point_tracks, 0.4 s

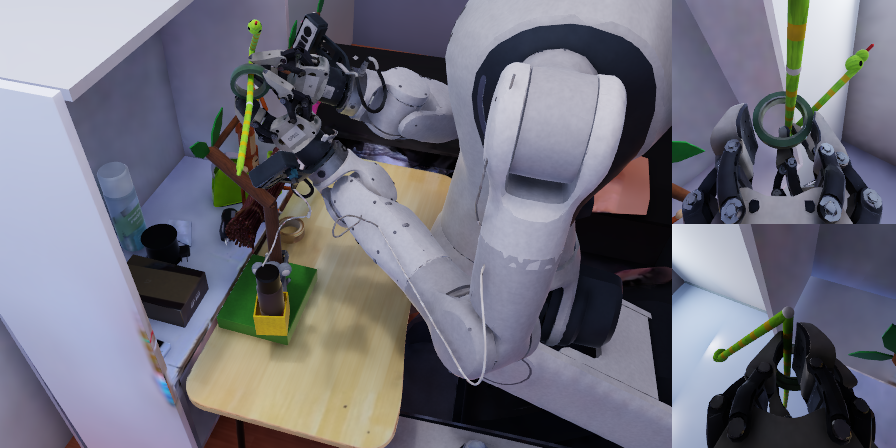R -125 -244 914, -92 -20 -34, -39 60 70, 9. L -122 -202 893, -66 -64 -38, 73 -44 -52, 57. Camera 957, 0 -73 -69
0: (326.7, 84.6, 0.954)
1: (256.0, 54.9, 0.904)
2: (250.5, 69.9, 0.924)
10: (308.8, 143.7, 0.939)
11: (270.8, 72.5, 0.873)
12: (236.7, 101.7, 0.913)

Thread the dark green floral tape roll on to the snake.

0: (326.7, 84.7, 0.954)
1: (255.2, 57.3, 0.907)
2: (251.3, 67.7, 0.921)
10: (308.8, 143.7, 0.939)
11: (274.9, 69.0, 0.869)
12: (233.0, 104.9, 0.918)
